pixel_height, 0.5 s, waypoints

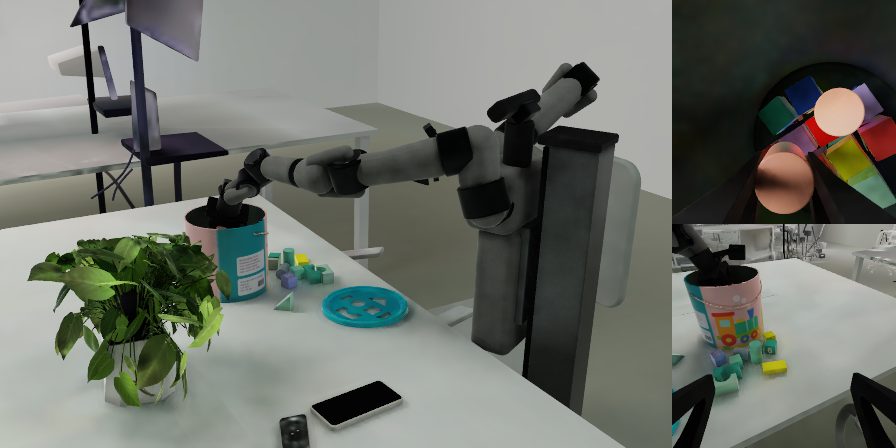R 173 591 2040, -99 15 -4, -4 1 100, 88. L -287 709 1862, -29 88 37, 96 27 12, 28. Camera 845, 0 34 94, 100 0 0

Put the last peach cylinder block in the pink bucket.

R401170254501499501501 L218249100500500501511
